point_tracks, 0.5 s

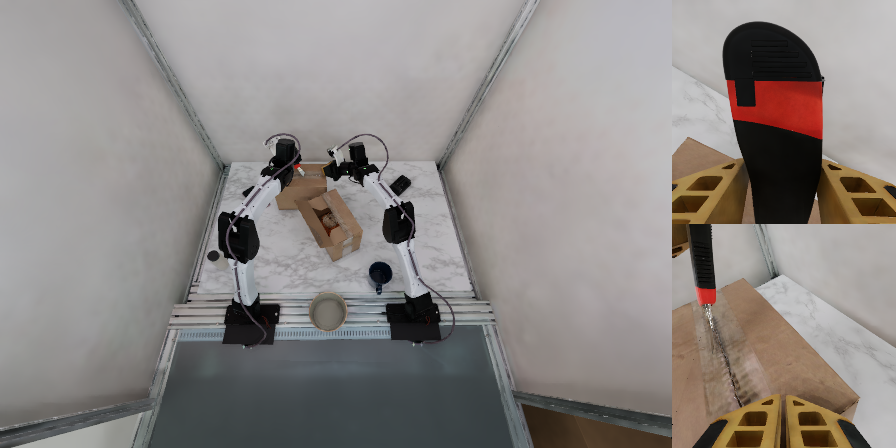R -53 -240 1060, -87 -11 49, 44 -62 64, 1. L -197 -290 993, -12 -57 81, 84 -49 -22, 37. Camera 984, 1 -49 -87
0: (348.3, 168.9, 1.002)
1: (322.7, 170.2, 1.054)
2: (325.0, 167.9, 1.067)
10: (286.5, 164.0, 0.896)
11: (293.4, 149.2, 0.987)
12: (282.3, 156.9, 1.000)

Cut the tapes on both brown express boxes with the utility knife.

0: (347.9, 171.2, 1.011)
1: (323.0, 173.1, 1.066)
2: (325.2, 171.0, 1.079)
10: (287.0, 163.3, 0.897)
11: (290.2, 151.7, 0.994)
12: (286.2, 154.4, 0.998)
